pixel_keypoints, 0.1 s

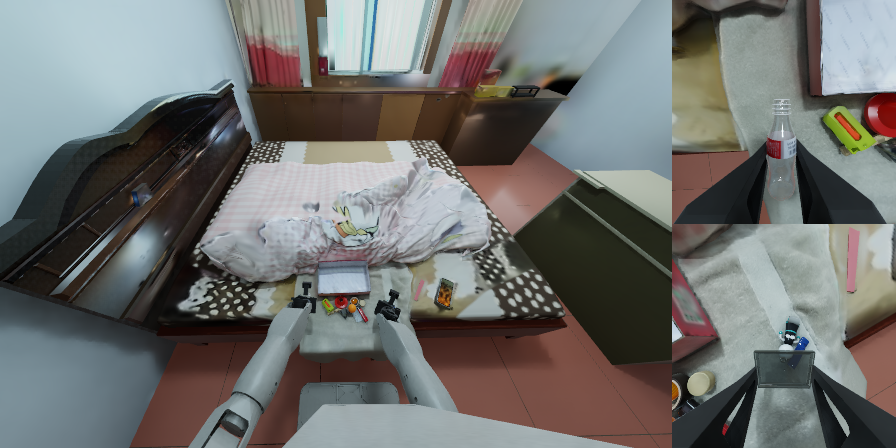R 256 424 944, 25 20 95, 89 34 -31, 59. L -141 406 948, 2 36 93, 100 3 -3, 30. Base. Camera 1040, -1 -66 -75

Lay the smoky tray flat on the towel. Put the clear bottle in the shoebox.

R551634491544620490557629494 L468619481475618483468617483 B500500500
